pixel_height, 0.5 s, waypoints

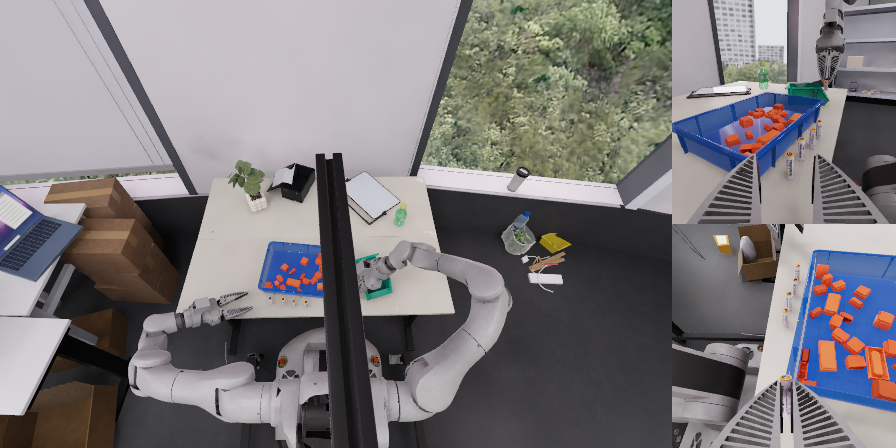R 75 1252 540, -60 80 -9, -12 3 99, 10. L -342 1281 501, 87 27 41, 42 0 -91, 59. Camera 1378, 2 82 57, 100 -2 0

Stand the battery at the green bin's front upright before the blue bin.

R329301096507531559495 L247301097500500500501
